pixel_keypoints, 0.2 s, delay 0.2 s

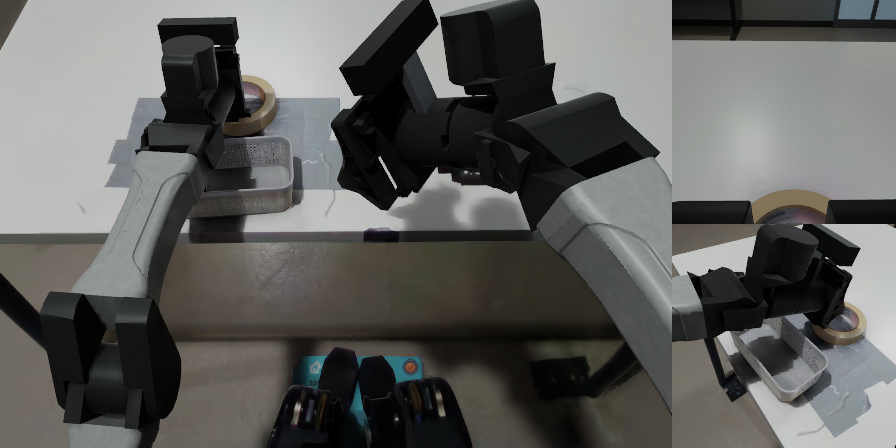R 26 -59 576, -69 -12 72, 56 -71 42, 48. L -156 -199 845, 5 -62 78, 100 0 -6, 9. Camera 611, -2 -58 -81

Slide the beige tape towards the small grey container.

R624423500508446502542384498 L389376528415319526393319526
